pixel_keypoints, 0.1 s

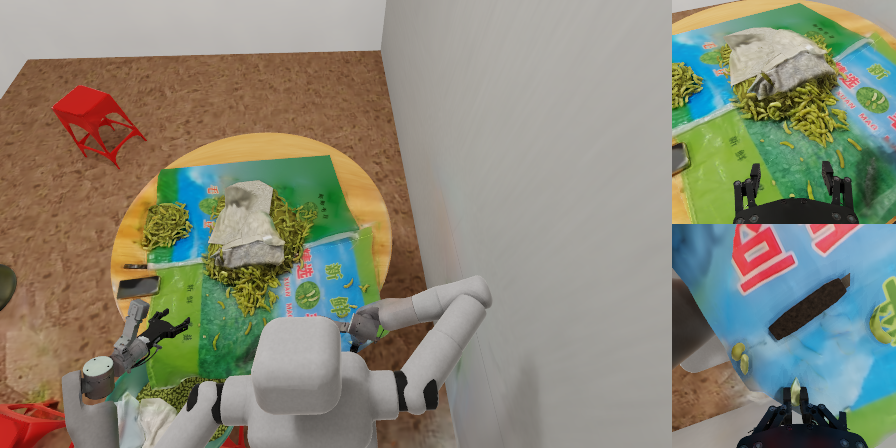R 66 422 1238, -6 48 88, 30 -83 48, 9. L -489 285 1065, 30 -33 89, 93 30 -21, 70. Camera 1302, 0 -52 -85

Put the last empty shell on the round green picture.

R523666496517680499519671494
